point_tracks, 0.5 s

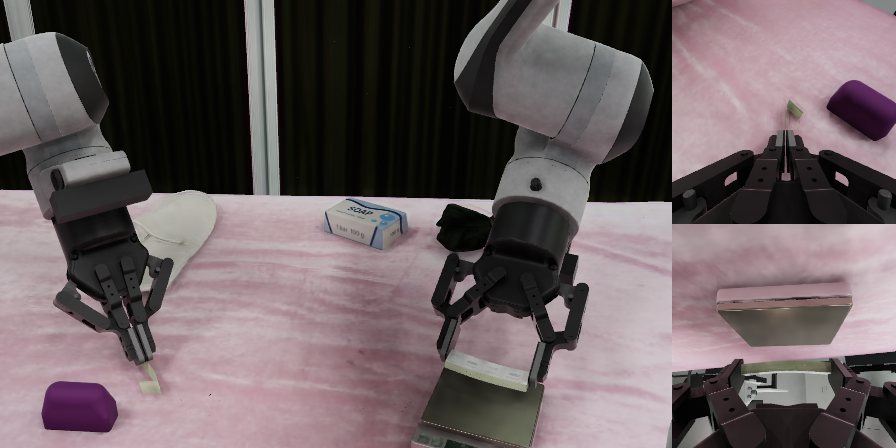R 142 127 685, -37 84 -41, 90 20 -40, 73. L -202 123 760, 38 92 -11, -81 27 -52, 2. Camera 485, 0 -89 -46
0: (524.6, 250.9, 0.734)
1: (442.1, 348.2, 0.703)
2: (540.6, 376.0, 0.667)
10: (98.0, 236.3, 0.773)
11: (128.0, 348.3, 0.754)
12: (148.4, 340.7, 0.766)

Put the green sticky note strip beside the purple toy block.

0: (521.9, 273.3, 0.746)
1: (435.0, 368.3, 0.718)
2: (544.3, 400.2, 0.677)
10: (98.0, 236.2, 0.773)
11: (117.1, 352.3, 0.748)
12: (158.7, 336.8, 0.772)
